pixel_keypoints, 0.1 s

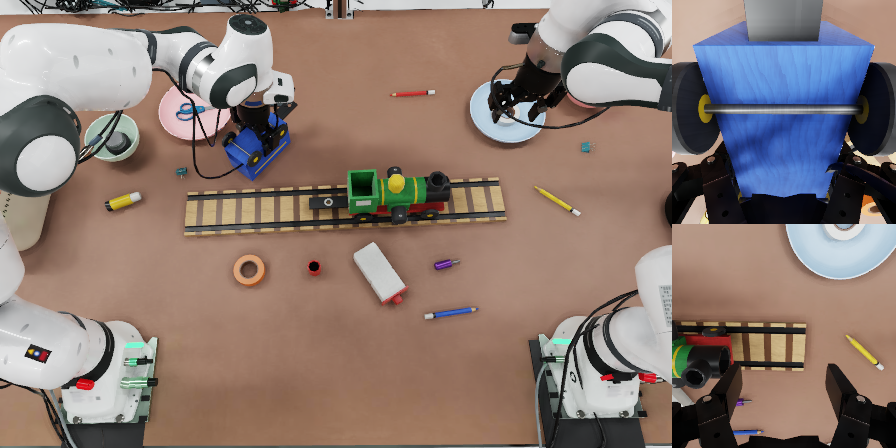R 369 -223 933, -2 39 92, 100 -5 4, 72. L -201 -200 1122, -11 48 87, 78 59 -22, 73. Camera 1035, -1 -36 -93

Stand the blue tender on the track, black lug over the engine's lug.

R677289507623346493668343516 L412308453429374454414358454
